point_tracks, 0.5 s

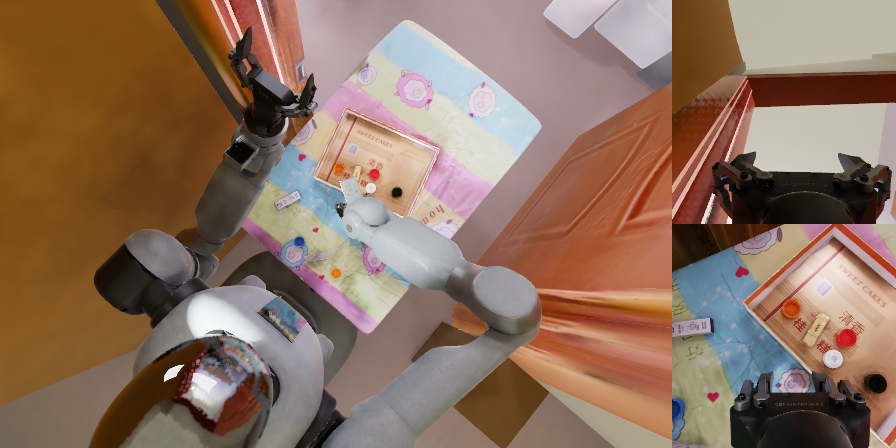R 42 -64 1271, -6 -19 98, 94 -35 -1, 49. L -75 -232 609, 25 -28 -93, 80 60 4, 102. Camera 1329, 1 -10 -99
0: (355.6, 207.7, 1.153)
1: (339.6, 205.4, 1.271)
2: (362.8, 196.8, 1.271)
10: (269.4, 98.8, 0.720)
11: (316.5, 78.8, 0.611)
12: (243.2, 23.2, 0.606)

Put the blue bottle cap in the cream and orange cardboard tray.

0: (314.1, 260.4, 1.143)
1: (294.6, 255.9, 1.253)
2: (314.4, 239.8, 1.258)
10: (269.3, 98.8, 0.720)
11: (316.5, 78.9, 0.611)
12: (243.2, 23.2, 0.606)
